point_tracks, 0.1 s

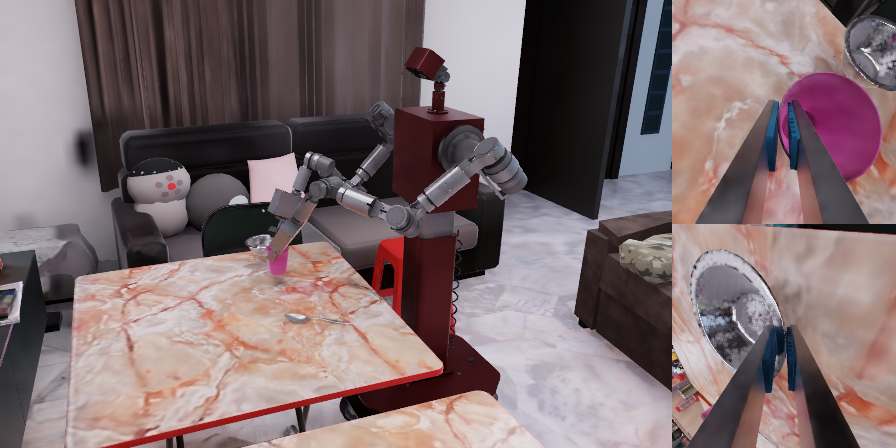R -201 53 2088, -37 93 7, 73 24 63, 9. L -200 99 1882, -50 66 57, 34 -45 82, 7. Camera 834, 0 -94 -34
0: (290.9, 207.2, 2.080)
1: (275.1, 238.2, 2.079)
2: (281.6, 240.1, 2.097)
10: (289.5, 230.7, 1.814)
11: (274.1, 253.5, 1.893)
12: (270.4, 257.8, 1.871)

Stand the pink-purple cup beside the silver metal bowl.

0: (291.1, 207.9, 2.081)
1: (276.4, 239.2, 2.084)
2: (281.0, 240.5, 2.096)
10: (288.4, 230.1, 1.815)
11: (272.1, 253.3, 1.891)
12: (269.4, 256.4, 1.874)
